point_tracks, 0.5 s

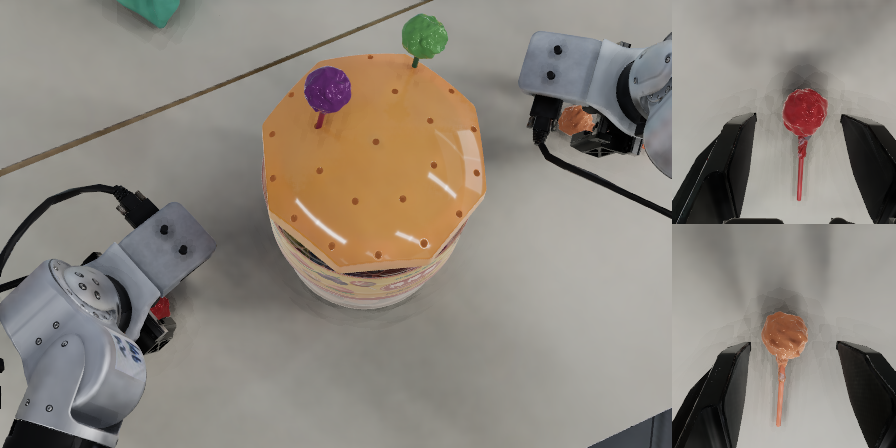R 211 -93 846, -17 4 99, 28 -96 8, 46. L -153 64 802, 12 4 99, 67 73 -11, 46. Camera 824, 0 -26 -96
0: (657.5, 89.0, 0.728)
1: (578.0, 150.6, 0.843)
2: (598.9, 75.6, 0.849)
10: (87.5, 311.2, 0.683)
11: (169.6, 335.3, 0.799)
12: (115.4, 273.3, 0.806)

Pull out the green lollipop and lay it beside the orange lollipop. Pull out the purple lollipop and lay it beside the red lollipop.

0: (711.7, 87.9, 0.677)
1: (568.8, 147.2, 0.772)
2: (587.4, 65.8, 0.783)
10: (74.0, 344.4, 0.625)
11: (205.6, 319.1, 0.729)
12: (140.2, 254.5, 0.736)
